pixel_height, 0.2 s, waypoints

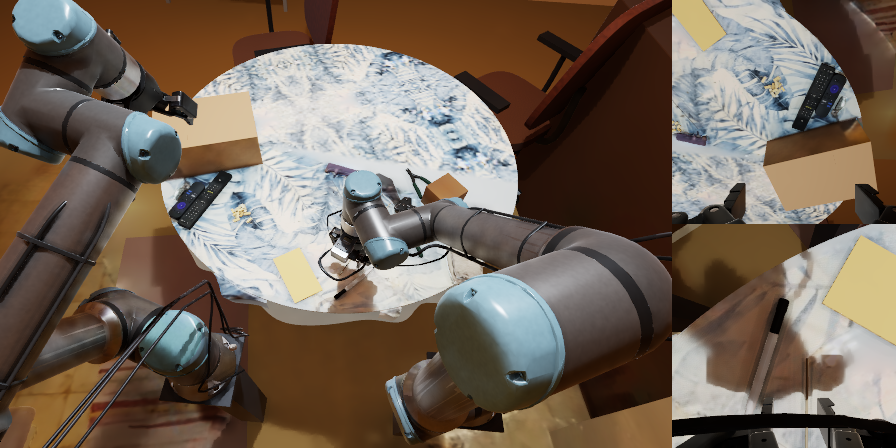R 68 897 466, 0 100 0, -85 0 53, 39. L -317 527 580, 3 88 47, -100 1 6, 87. Camera 952, 2 84 54, 100 -3 0

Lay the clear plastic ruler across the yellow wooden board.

R353246050500461500499
